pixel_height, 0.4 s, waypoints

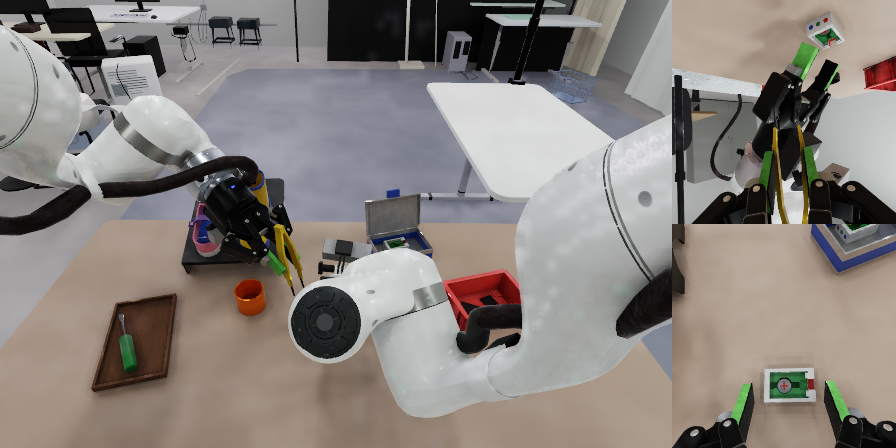R 14 556 445, 6 77 64, 99 0 -11, 68. L -80 429 451, 69 49 -54, 61 0 79, 29. Camera 599, 1 61 79, 100 -1 0

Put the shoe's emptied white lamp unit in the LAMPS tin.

R342318021500500500501 L286261170500500500499
